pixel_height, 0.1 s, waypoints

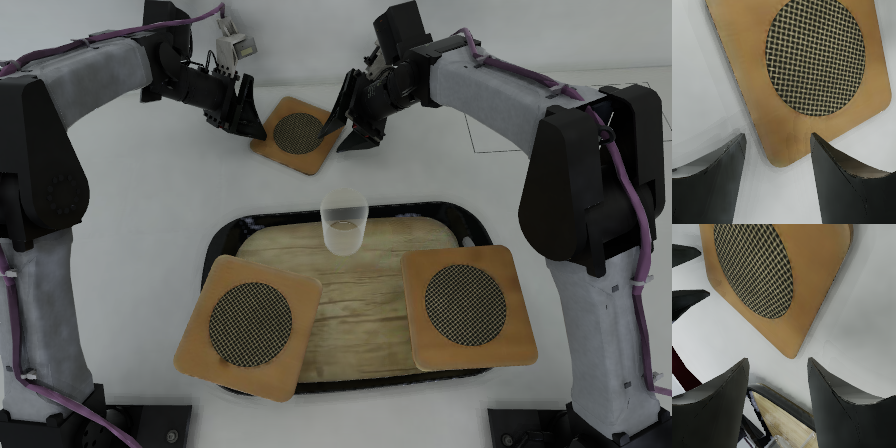R -8 525 400, -65 73 20, 72 68 -14, 44. L -159 547 439, 70 68 23, 62 -42 -66, 49. Camera 576, -1 92 40, 100 1 0

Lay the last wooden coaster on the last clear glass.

R330142044498502500499 L253123042502501499501
